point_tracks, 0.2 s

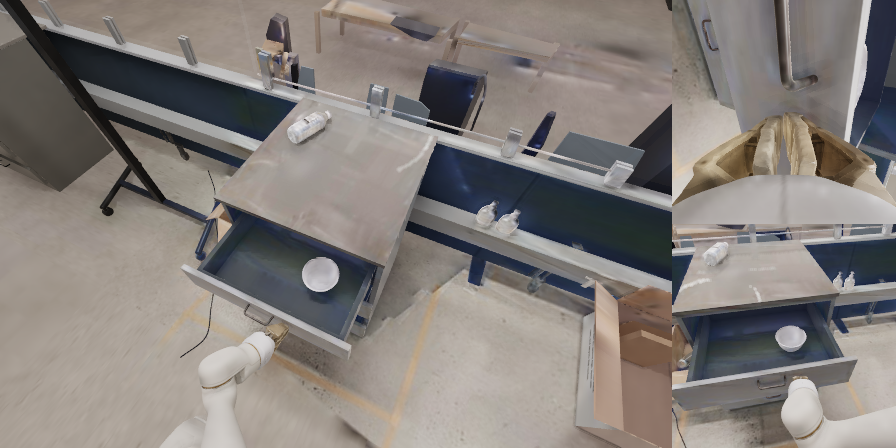R -165 332 959, 45 -18 88, 34 -87 -36, 0. Camera 814, 0 -56 -83
0: (258.4, 349.8, 0.854)
1: (283.0, 331.4, 0.962)
2: (284.8, 326.6, 0.955)

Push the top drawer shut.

0: (262.2, 342.7, 0.865)
1: (286.1, 325.3, 0.974)
2: (287.8, 320.5, 0.967)
